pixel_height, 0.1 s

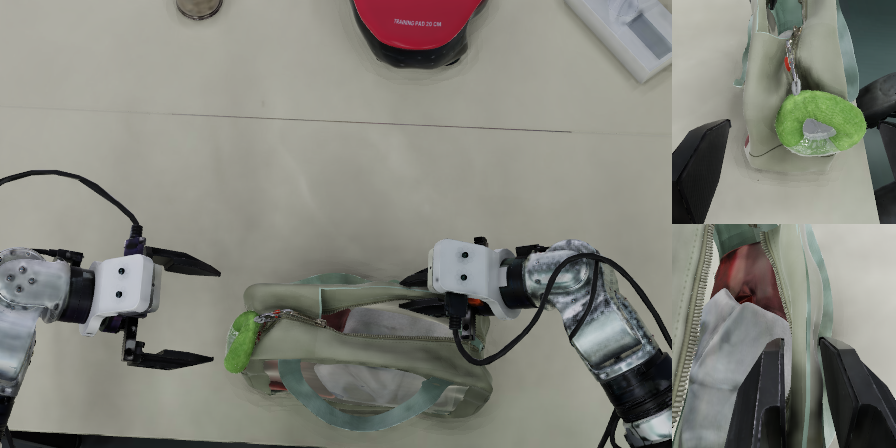R 75 823 188, -81 59 4, 6 1 100, 16. L -122 776 158, 88 47 -5, -5 -2 -100, 76. Camera 953, 0 95 31, 100 0 0

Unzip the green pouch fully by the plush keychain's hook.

R412298126498501498484 L230311181501495514460
